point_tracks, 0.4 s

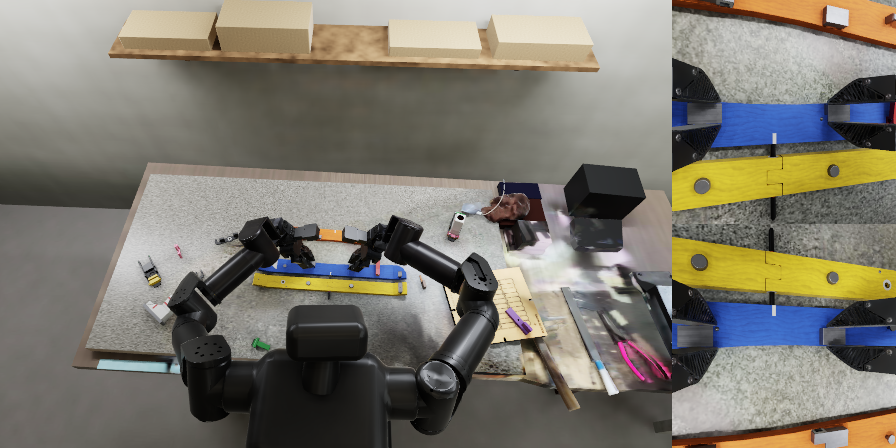R 59 147 1453, -42 46 78, 7 -84 54, 20. L -93 138 1458, 43 51 75, -7 84 -53, 20. Camera 1344, 0 -53 -85
0: (368.8, 251.2, 1.359)
1: (352.3, 270.1, 1.442)
2: (352.9, 260.1, 1.464)
10: (293.3, 246.9, 1.368)
11: (309.6, 267.5, 1.447)
12: (310.8, 257.5, 1.468)

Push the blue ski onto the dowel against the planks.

0: (368.9, 252.9, 1.356)
1: (352.5, 269.2, 1.445)
2: (352.8, 264.2, 1.455)
10: (293.0, 248.6, 1.366)
11: (309.6, 266.8, 1.450)
12: (310.2, 261.8, 1.460)
